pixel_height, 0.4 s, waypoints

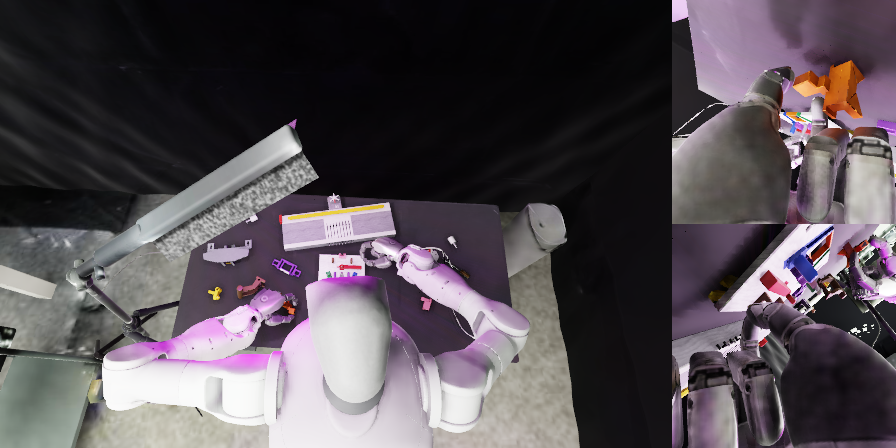R 87 1259 418, -66 74 -14, 21 0 -98, 0, tips -36 -93 190, -39 -97 191, -26 -79 97, -5 -80 91, 14 -85 82. L -158 1268 234, 48 88 -6, 16 -2 99, 33, tips -44 81 193, -43 123 194, -22 83 95, -3 85 90, 15 90 78. Camera 1301, -1 91 40, 100 1 0

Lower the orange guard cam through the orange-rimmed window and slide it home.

R362259042500500500500t500500500i500500500 L293311029500500500467t504509497i503491498m500500500
